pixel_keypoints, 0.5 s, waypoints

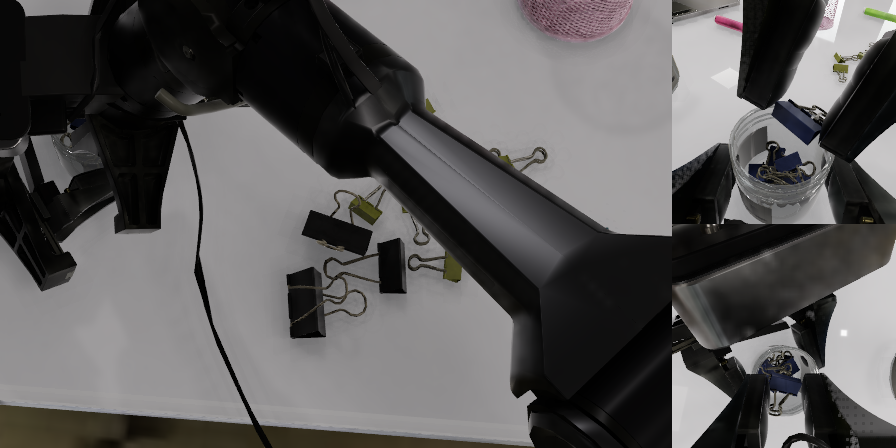R -140 -66 832, -44 14 89, -8 -99 12, 18. L -149 -54 888, 76 -29 57, 52 81 -28, 50. Camera 853, 5 -33 -94

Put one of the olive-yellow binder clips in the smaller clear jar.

R320232499248367497244233497 L109450500284431501235309499
